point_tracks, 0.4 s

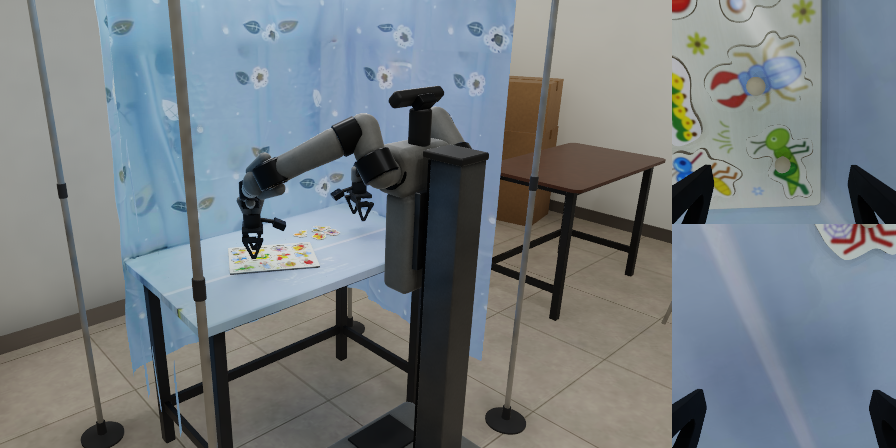R 87 -36 2257, 0 94 34, -36 -32 88, 88. L -271 89 1952, 1 93 36, 12 35 -93, 72. Camera 820, 0 -94 -34
0: (359.2, 184.3, 2.216)
1: (364.5, 219.0, 2.209)
2: (353.4, 210.3, 2.304)
10: (251.8, 216.8, 1.909)
11: (253.8, 256.6, 1.909)
12: (254.0, 245.6, 1.994)

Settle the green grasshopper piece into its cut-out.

0: (359.2, 184.9, 2.214)
1: (364.6, 219.6, 2.208)
2: (353.4, 210.7, 2.304)
10: (269.9, 207.9, 1.889)
11: (262.7, 248.6, 1.884)
12: (279.5, 237.1, 1.978)
